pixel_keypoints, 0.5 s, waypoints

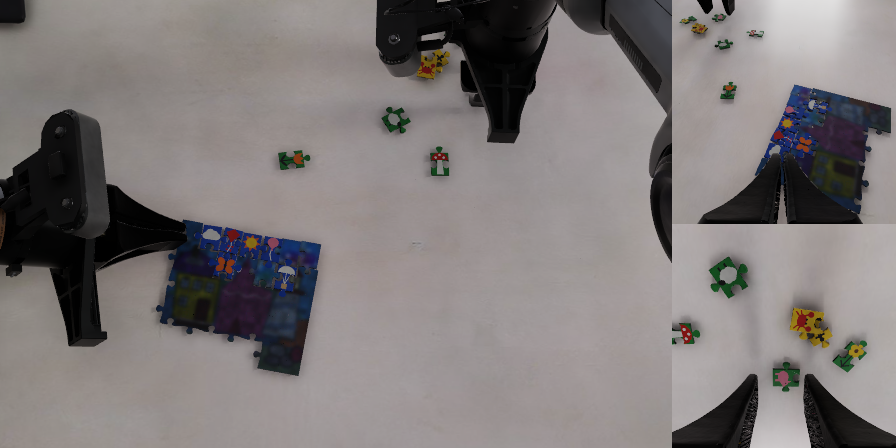R 117 -117 896, -4 32 95, 3 -95 32, 29. L -125 8 825, 78 8 63, 16 94 -31, 1. Camera 831, 6 -31 -95

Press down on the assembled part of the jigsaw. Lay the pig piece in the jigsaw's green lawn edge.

R675168503646318504644242502 L180437526341516498344483497
